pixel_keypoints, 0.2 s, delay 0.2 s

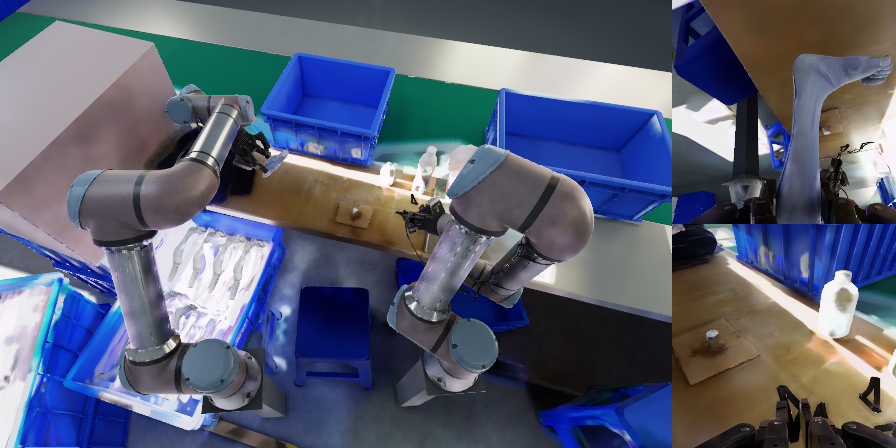R 247 -27 1217, -49 -18 85, 78 -53 33, 12. L -217 -188 1131, 73 63 25, 54 -76 36, 36. Camera 1066, -1 -53 -85

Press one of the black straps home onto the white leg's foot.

R590484510563480510567475508 L403374500436407498430419503
